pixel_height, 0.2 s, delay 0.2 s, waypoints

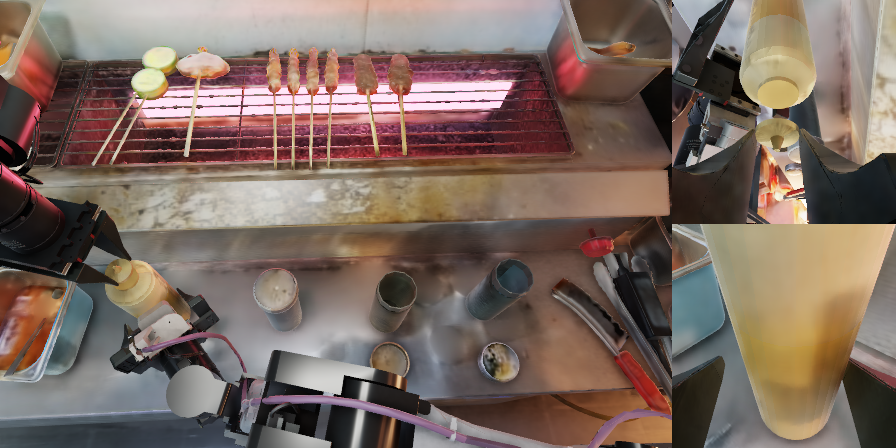R -280 636 175, -66 -3 75, 75 5 66, 87. L -272 469 184, 1 100 1, 21 -1 98, 31. Camera 708, 1 89 46, 100 -1 0

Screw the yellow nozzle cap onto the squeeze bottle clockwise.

R170315038500498494500 L110272234500500500488
